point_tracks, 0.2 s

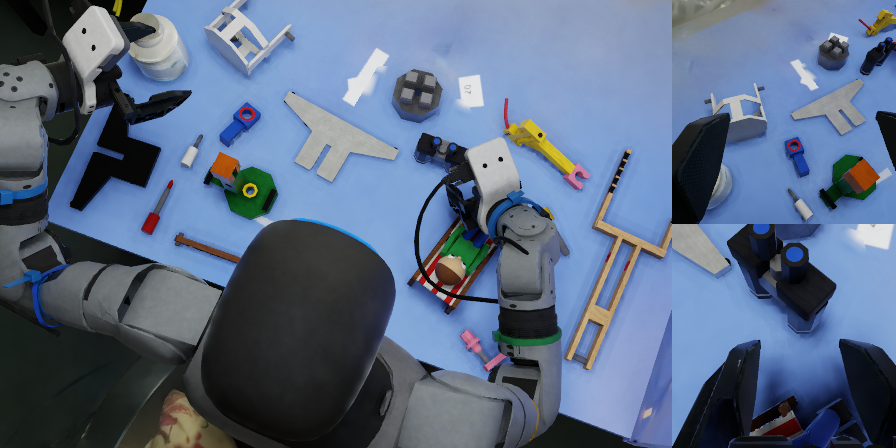R 171 -56 995, -29 -45 84, 92 -38 11, 45. L -187 -174 824, 76 -33 56, 51 84 -20, 82. Camera 1008, 0 -22 -98
0: (511.3, 222.5, 0.894)
1: (444.4, 190.4, 0.991)
2: (489.2, 171.8, 0.998)
10: (56.0, 88.2, 0.756)
11: (185.4, 101.1, 0.813)
12: (141.8, 26.3, 0.834)

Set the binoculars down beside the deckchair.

0: (511.1, 218.8, 0.889)
1: (444.0, 185.6, 0.986)
2: (489.1, 166.2, 0.993)
10: (56.0, 88.2, 0.756)
11: (185.4, 101.2, 0.813)
12: (141.8, 26.5, 0.834)
